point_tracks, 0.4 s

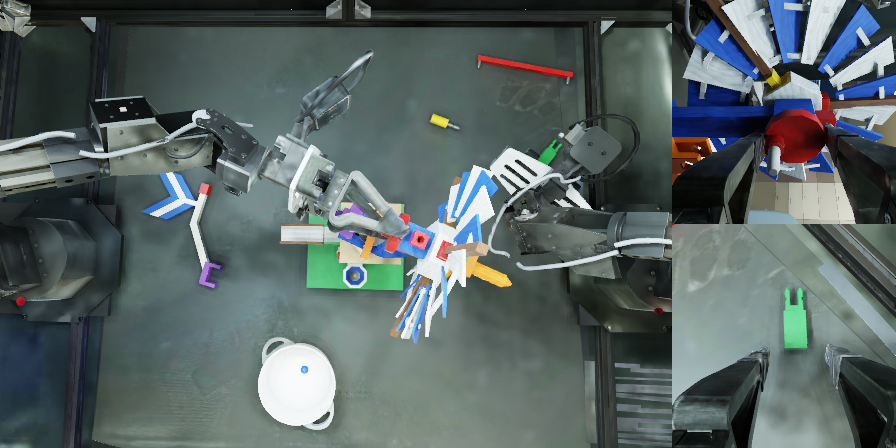R 338 -92 669, 46 -48 75, 77 63 -7, 38. L 59 8 424, 91 41 -1, 3 -9 -100, 42. Camera 694, -2 -9 -100
0: (535.6, 199.7, 0.580)
1: (528.5, 156.6, 0.671)
2: (557.1, 178.6, 0.667)
10: (287.7, 184.3, 0.425)
11: (398.6, 229.8, 0.393)
12: (388.3, 234.0, 0.455)

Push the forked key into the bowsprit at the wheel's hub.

0: (537.1, 195.8, 0.587)
1: (529.9, 153.5, 0.678)
2: (558.3, 175.5, 0.674)
10: (287.7, 184.2, 0.425)
11: (394.8, 231.2, 0.414)
12: (391.5, 232.6, 0.434)
